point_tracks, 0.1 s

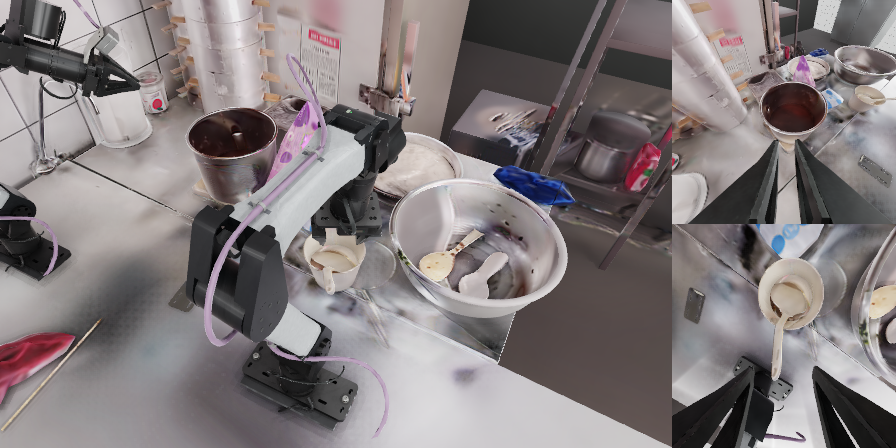R 7 25 779, -13 56 82, 99 -1 16, 58. L -420 -290 942, 80 12 58, 38 66 -65, 15. Camera 783, 2 -70 -71
0: (350.8, 195.7, 0.681)
1: (317.5, 238.8, 0.773)
2: (362.4, 238.1, 0.786)
10: (65.5, 64.6, 0.872)
11: (133.1, 87.3, 0.930)
12: (131.6, 79.5, 0.953)

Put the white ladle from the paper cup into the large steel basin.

0: (344.6, 202.0, 0.680)
1: (308.3, 248.1, 0.765)
2: (354.2, 249.3, 0.780)
10: (65.5, 64.6, 0.872)
11: (133.0, 87.3, 0.931)
12: (131.6, 79.6, 0.953)
